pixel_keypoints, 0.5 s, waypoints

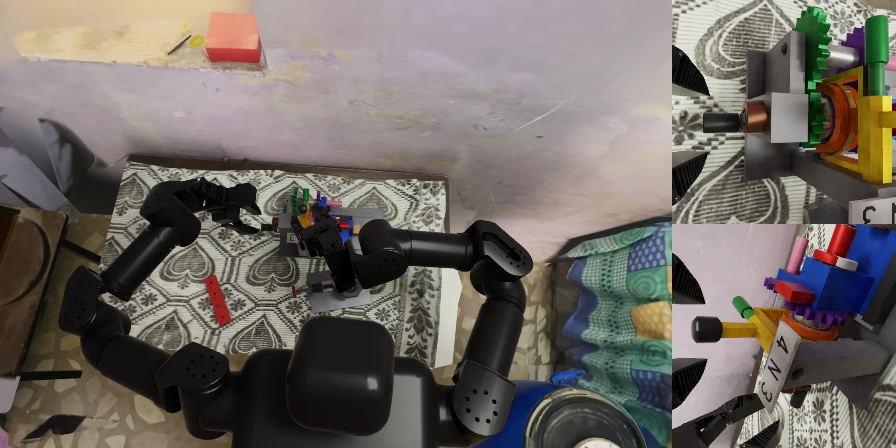R -74 -21 1070, -34 -44 83, -89 44 -14, 43. L -228 -7 1203, 46 31 83, -5 95 -32, 44. Camera 1243, 1 -32 -95

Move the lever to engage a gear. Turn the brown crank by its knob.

R483511522478472520458486521 L398480518424514518426487516
